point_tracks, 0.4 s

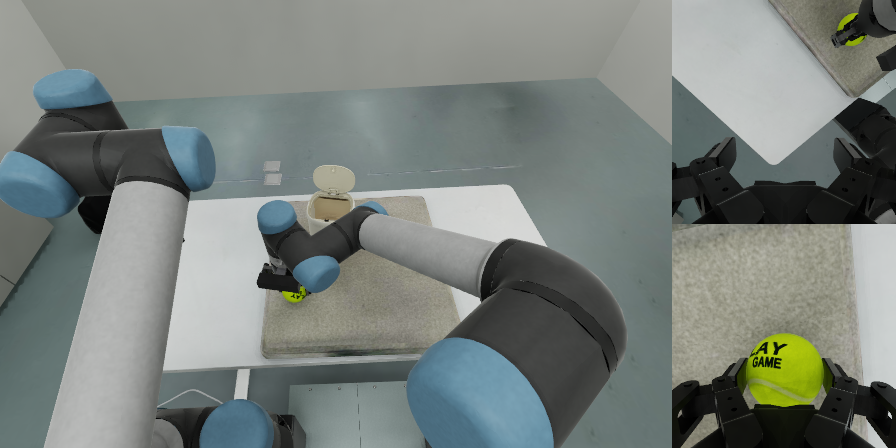R -108 168 873, 3 64 77, -99 -10 12, 63. L -333 11 652, 3 63 77, 76 48 -43, 85. Camera 854, -3 -64 -77
0: (288.1, 263.4, 0.781)
1: (310.0, 290.6, 0.868)
2: (279.0, 286.7, 0.878)
10: (134.8, 185.1, 0.560)
11: (180.4, 243.5, 0.630)
12: (151.1, 216.9, 0.675)

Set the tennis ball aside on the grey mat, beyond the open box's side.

0: (288.3, 264.8, 0.786)
1: (312.6, 292.3, 0.872)
2: (277.0, 287.8, 0.884)
10: (134.8, 185.2, 0.560)
11: (180.4, 243.6, 0.630)
12: (151.1, 217.0, 0.675)
